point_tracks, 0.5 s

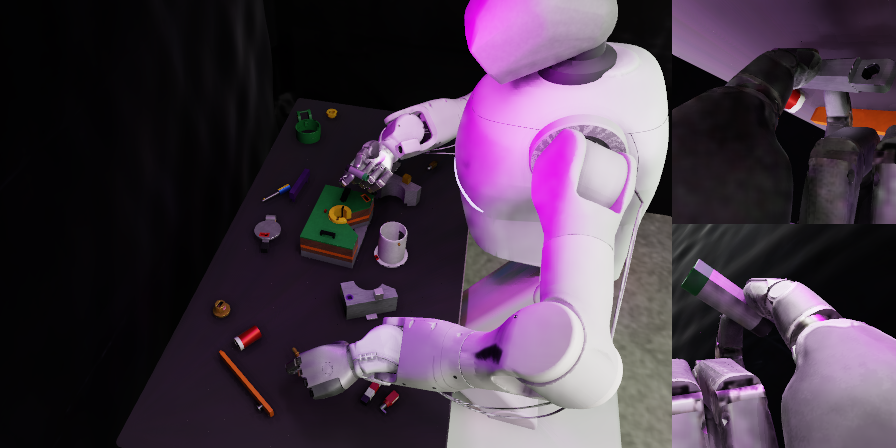R 37 -113 1122, -22 19 -96, 38 -89 -27, 12, tips -45 -84 196, -44 -102 196, -28 -77 98, -6 -78 91, 12 -85 82. L -63 282 1057, -31 31 90, -79 44 -42, 12, tips -43 87 192, -44 107 193, -26 79 99, -6 81 93, 13 87 83. Camera 994, 0 -69 -72
0: (363.1, 165.6, 1.237)
1: (350.7, 177.6, 1.126)
2: (356.5, 163.7, 1.118)
3: (-0.045, -0.084, 0.196)
4: (-0.044, -0.102, 0.196)
5: (-0.028, -0.077, 0.098)
6: (-0.006, -0.078, 0.091)
7: (0.012, -0.085, 0.082)
10: (321.8, 360.5, 0.949)
11: (298.0, 369.6, 1.050)
12: (311.2, 360.6, 1.064)
13: (-0.043, 0.087, 0.192)
14: (-0.044, 0.107, 0.193)
15: (-0.026, 0.079, 0.099)
16: (-0.006, 0.081, 0.093)
17: (0.013, 0.087, 0.083)

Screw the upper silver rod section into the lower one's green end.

0: (363.9, 164.5, 1.288)
1: (341.1, 161.9, 1.182)
2: (343.9, 153.3, 1.179)
3: (-0.045, -0.083, 0.197)
10: (321.8, 360.6, 0.949)
11: (300.5, 367.9, 1.053)
12: (308.7, 362.3, 1.061)
